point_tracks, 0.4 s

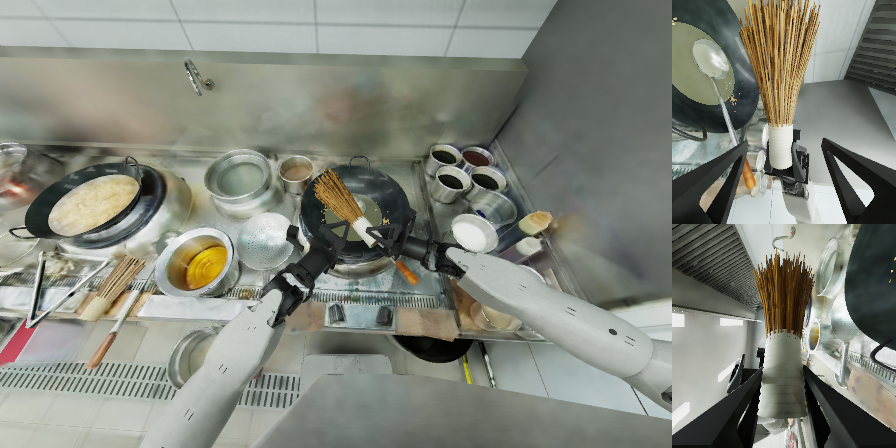R 92 27 577, -93 -30 19, 4 43 90, 44. L 15 28 549, 59 -57 57, 22 -57 -79, 88. Base. Camera 846, 0 -54 -84
0: (414.2, 248.4, 0.555)
1: (371.1, 229.2, 0.548)
2: (368.7, 238.5, 0.606)
10: (311.0, 266.5, 0.481)
11: (347.1, 222.8, 0.506)
12: (337.0, 245.2, 0.592)
base: (0.000, 0.000, 0.000)

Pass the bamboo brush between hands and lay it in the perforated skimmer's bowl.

0: (414.2, 248.3, 0.554)
1: (370.2, 232.5, 0.568)
2: (369.4, 235.4, 0.586)
10: (316.6, 264.9, 0.488)
11: (350.1, 221.5, 0.518)
12: (339.6, 242.8, 0.600)
